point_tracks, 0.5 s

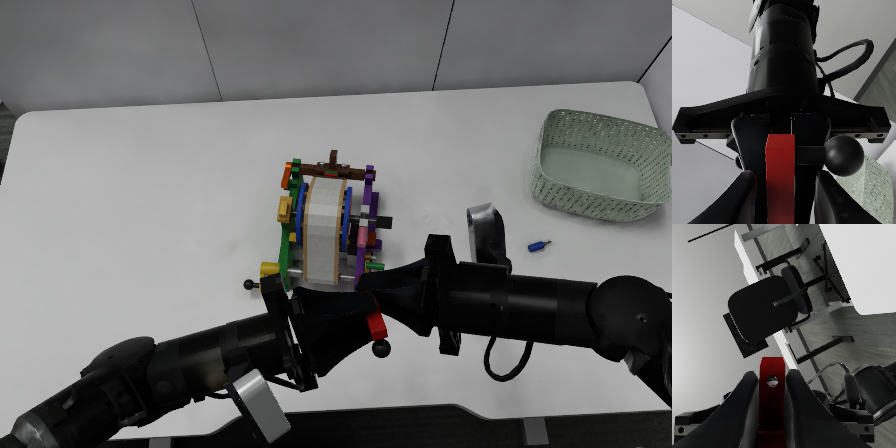R 36 64 545, -92 -7 37, 20 76 62, 11. L 26 87 521, 96 -26 3, 19 76 62, 26. Camera 861, -2 -43 -90
0: (501.3, 304.5, 0.500)
1: (370.5, 278.3, 0.535)
2: (375.6, 300.6, 0.554)
10: (238.3, 353.0, 0.517)
11: (367.8, 333.9, 0.535)
12: (360.0, 300.8, 0.506)

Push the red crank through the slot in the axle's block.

0: (501.3, 304.8, 0.500)
1: (369.7, 274.5, 0.532)
2: (376.5, 304.5, 0.558)
10: (237.1, 352.3, 0.516)
11: (364.6, 323.8, 0.526)
12: (361.0, 309.4, 0.513)
